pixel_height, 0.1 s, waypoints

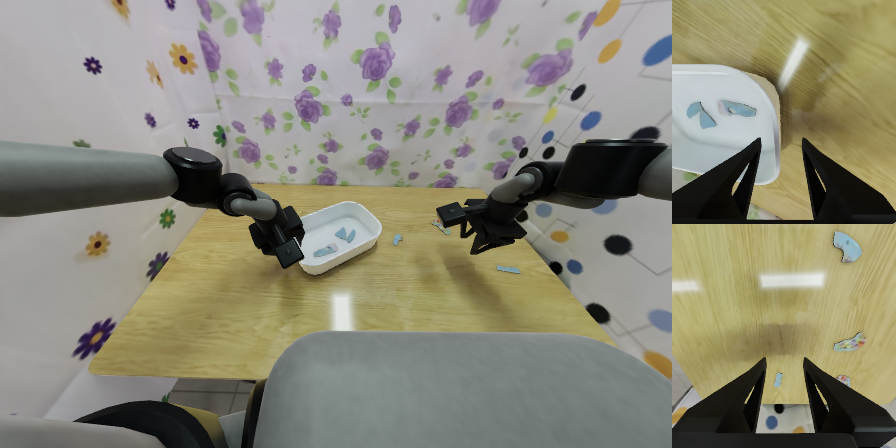R 317 341 276, 0 100 1, -1 -1 100, 45. L -112 370 281, 15 99 7, -85 17 -50, 50. Base. Camera 436, 1 71 70, 100 -1 0

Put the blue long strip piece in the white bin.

R499249079500511500501 L291250054500500500501
